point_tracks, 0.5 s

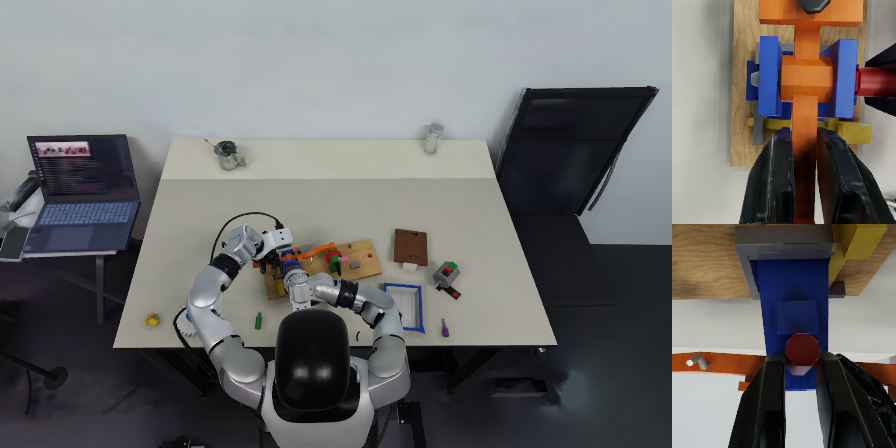R -121 129 1079, -23 -15 96, -96 19 -20, 14. L -162 102 1097, 38 42 82, 27 80 -54, 12. Camera 1068, 2 -57 -82
0: (298.1, 283.9, 0.964)
1: (297.9, 269.8, 1.083)
2: (285.8, 272.5, 1.076)
10: (253.9, 244.4, 0.998)
11: (278.8, 265.8, 1.088)
12: (276.6, 256.1, 1.105)

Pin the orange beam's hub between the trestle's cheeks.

0: (298.2, 283.8, 0.966)
1: (300.7, 269.2, 1.087)
2: (283.0, 273.1, 1.076)
10: (254.0, 244.5, 0.998)
11: (279.4, 268.3, 1.084)
12: (276.2, 253.8, 1.109)
